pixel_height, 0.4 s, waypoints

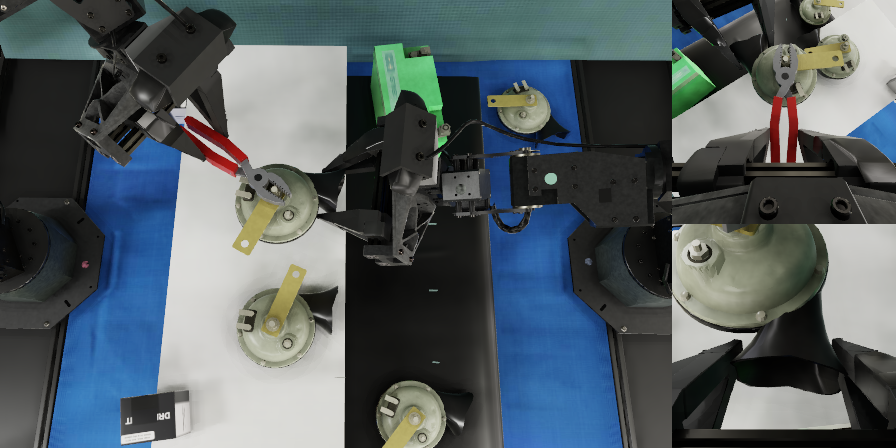R -9 539 194, -88 46 10, 12 0 99, 47. L -129 478 228, 38 87 -32, -57 -5 -82, 28. Camera 811, 0 96 28, 100 0 0

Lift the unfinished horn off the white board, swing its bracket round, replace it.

R329193272500500500455 L197158335502470500472
